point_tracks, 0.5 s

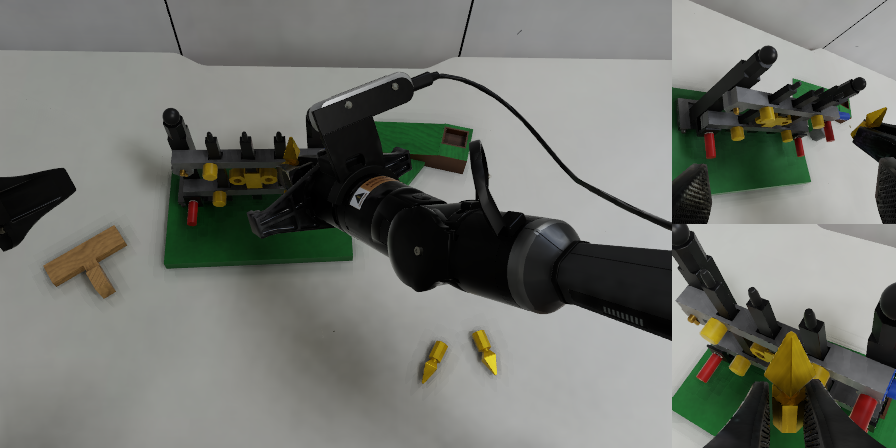R -39 -53 624, -52 -29 80, 83 -39 40, 14. L -249 -25 521, 55 -43 72, 73 -16 -66, 69. Camera 700, 0 -47 -89
0: (364.5, 203.4, 0.528)
1: (282.0, 177.2, 0.617)
2: (310.9, 165.1, 0.631)
10: (-121.1, 262.0, 0.435)
11: (58.3, 183.0, 0.491)
12: (13.4, 203.9, 0.550)

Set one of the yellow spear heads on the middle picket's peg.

0: (304.5, 186.0, 0.549)
1: (238.5, 127.2, 0.625)
2: (256.1, 118.3, 0.630)
10: (-121.2, 262.0, 0.435)
11: (58.5, 182.9, 0.491)
12: (13.3, 203.9, 0.550)
